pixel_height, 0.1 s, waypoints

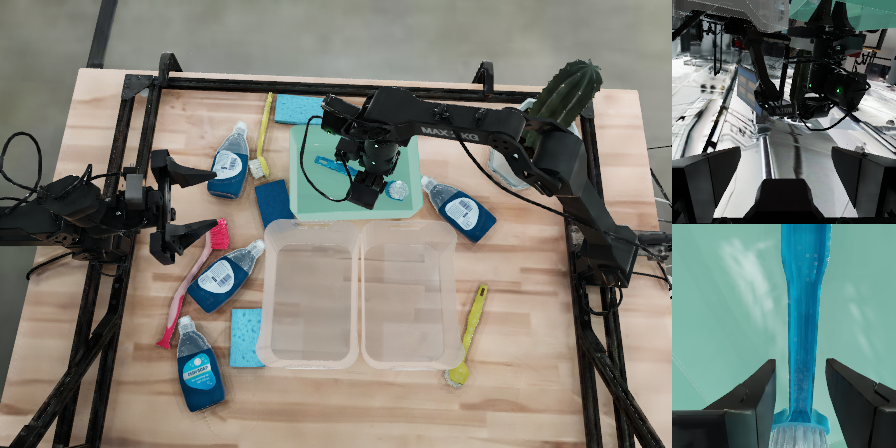R 80 918 377, 0 100 -7, 41 6 91, 26. L -195 731 268, 99 -8 14, -13 16 98, 80. Camera 939, 0 95 30, 100 0 0

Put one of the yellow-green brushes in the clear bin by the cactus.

R393180085501484510501
